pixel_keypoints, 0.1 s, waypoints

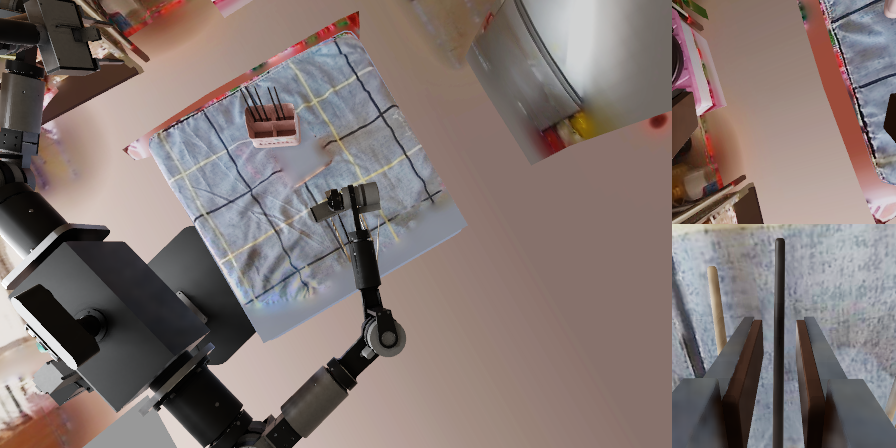R 1 -47 1360, 1 4 100, 91 -41 1, 13. L -516 -416 990, 39 -27 88, 21 96 20, 74. Camera 1387, 0 -4 -100

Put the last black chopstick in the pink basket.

R502479510499486509505482509
